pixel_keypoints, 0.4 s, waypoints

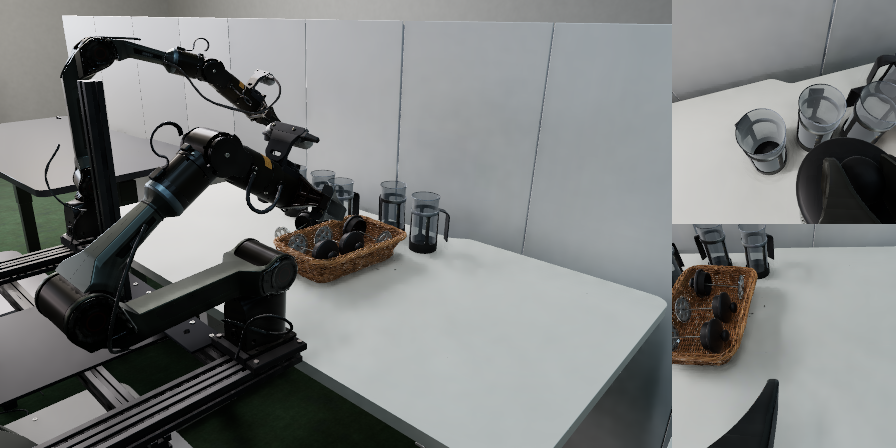R -33 -33 897, 58 28 77, 72 27 -64, 98. L -159 -261 1452, 64 48 60, 50 34 -80, 26. Camera 558, 1 -94 -35

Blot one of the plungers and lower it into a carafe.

R430432500 L405299532436345543432343528
